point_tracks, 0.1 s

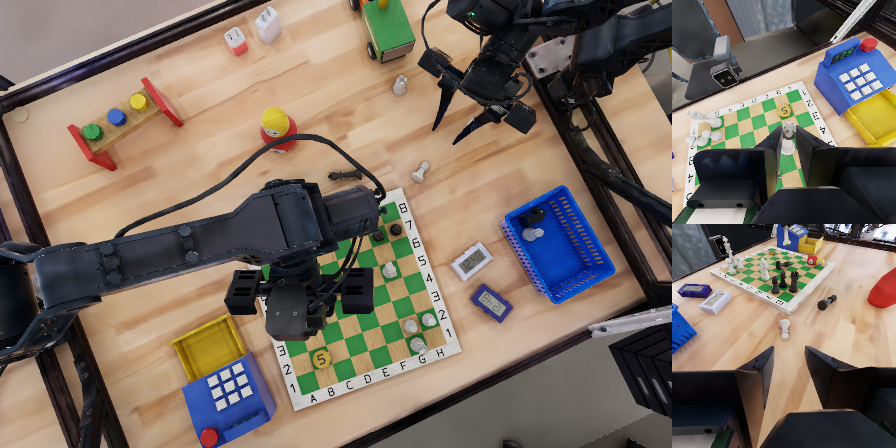R 176 -147 675, -45 72 53, -82 -57 7, 34. L -37 138 600, 11 74 66, -99 4 13, 14. Camera 704, 0 -11 -99
0: (498.1, 60.0, 0.611)
1: (462.7, 139.9, 0.673)
2: (433.9, 121.0, 0.676)
10: (294.3, 264.1, 0.521)
11: (297.4, 323.0, 0.602)
12: (321.5, 322.9, 0.598)

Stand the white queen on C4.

0: (498.1, 60.0, 0.611)
1: (462.9, 140.0, 0.673)
2: (433.8, 120.9, 0.676)
10: (303.9, 252.4, 0.539)
11: (312.4, 320.4, 0.605)
12: (326.5, 318.9, 0.604)
